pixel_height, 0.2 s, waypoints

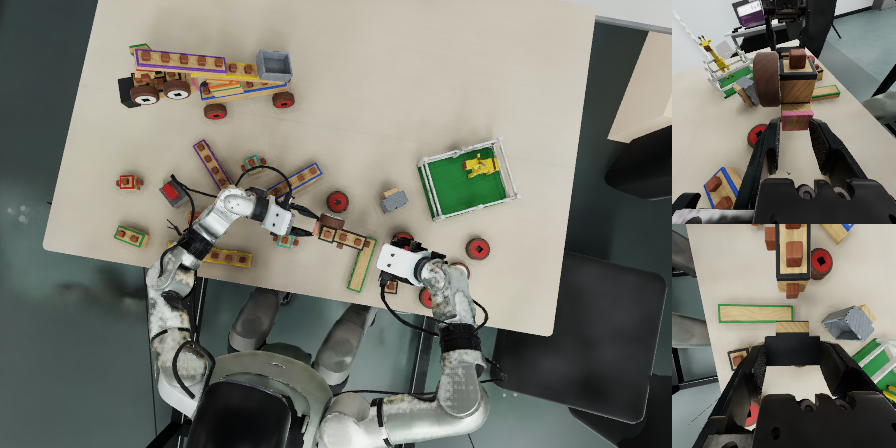R 125 844 -3, -41 87 27, 32 -14 94, 52. L -45 840 55, 90 36 -26, -34 18 -92, 31. Camera 935, 0 100 7, 100 0 0

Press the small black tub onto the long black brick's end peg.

R388251089504498505460 L313226093499499500469
